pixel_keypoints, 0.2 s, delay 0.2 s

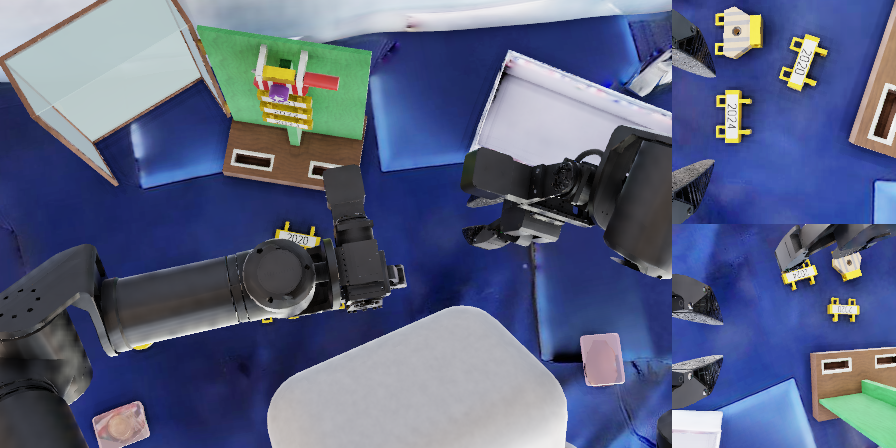R 186 -9 1025, -37 10 92, 20 -96 18, 32. L 24 93 1075, 0 18 98, 99 -15 3, 82. Camera 1132, 0 -19 -98

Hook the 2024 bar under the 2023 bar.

R687475500631519500637461500 L517587535548592531484608532
